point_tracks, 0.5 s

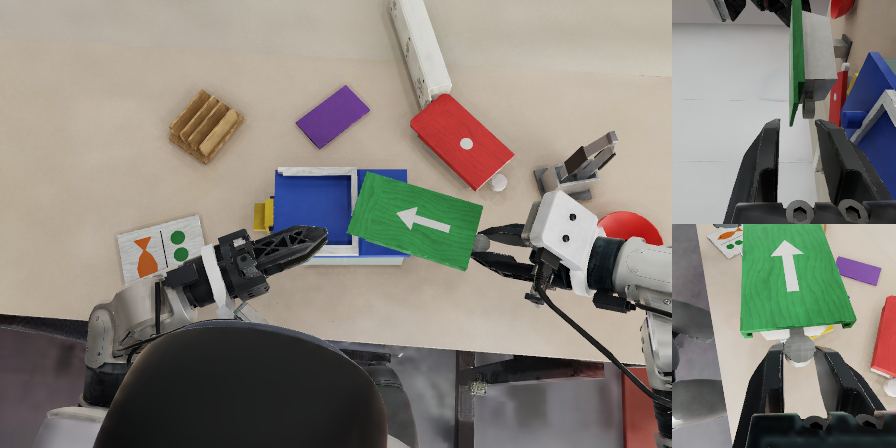R 153 23 569, -75 -12 65, 38 -88 28, 20. L -20 15 555, 93 -35 11, 0 31 95, 24. Camera 682, 0 -30 -95
0: (608.0, 265.4, 0.490)
1: (477.7, 263.4, 0.563)
2: (489.7, 228.9, 0.574)
10: (202.4, 281.7, 0.541)
11: (317.2, 244.8, 0.576)
12: (315.7, 232.5, 0.534)

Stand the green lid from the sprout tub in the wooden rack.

0: (602.1, 257.9, 0.490)
1: (475.0, 250.4, 0.565)
2: (480.6, 232.9, 0.570)
10: (202.3, 281.8, 0.541)
11: (317.1, 244.9, 0.575)
12: (315.7, 232.7, 0.534)
